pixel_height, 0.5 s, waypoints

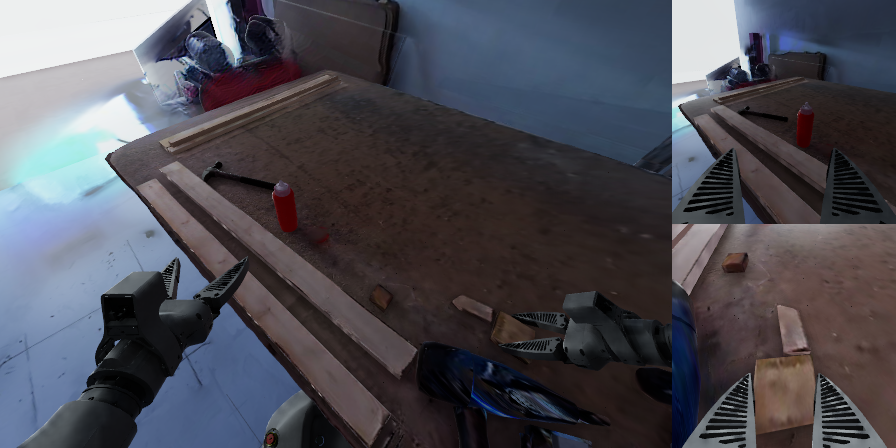R 411 635 239, -43 82 37, 65 0 76, 80. L -233 422 286, 0 36 93, 100 -1 1, 119. Base. Camera 660, 0 74 68, 100 0 0

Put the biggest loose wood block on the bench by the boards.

R521327048501500501493 L211264238 B500500500
